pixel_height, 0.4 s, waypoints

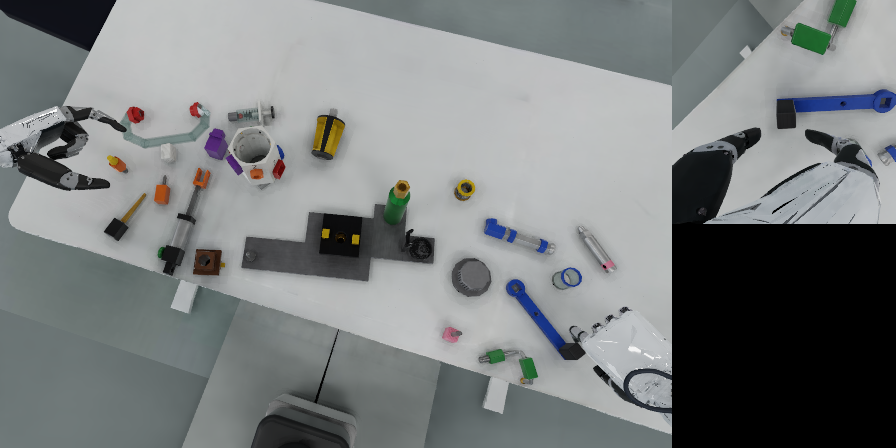R 344 688 1, 4 100 6, -53 -3 85, 39, tips 0 98 197, -1 167 206, -11 117 143, -31 122 144, -48 129 144. L -325 582 269, 93 34 -13, 12 6 99, 77, tips 25 82 197, 27 182 208, 31 119 145, 49 121 142, 66 128 140. Camera 760, -2 96 27, 100 2 0

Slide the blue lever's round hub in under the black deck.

R583354065499495495497 L110154177500500500498t500500500i500500500
